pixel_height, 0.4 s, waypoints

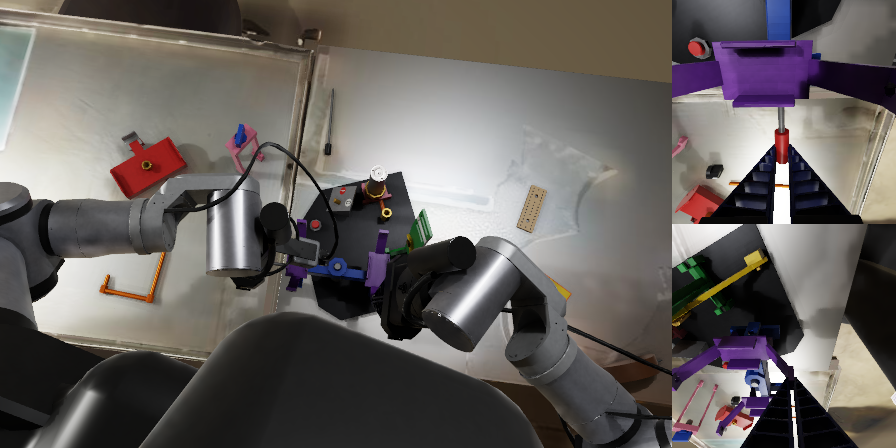R 67 822 80, -25 97 6, -12 3 -99, 6. L -141 880 156, -1 100 0, -12 0 -99, 14. Camera 973, 0 97 25, 100 0 0

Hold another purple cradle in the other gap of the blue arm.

R377301152500500500494 L260261094500500500486
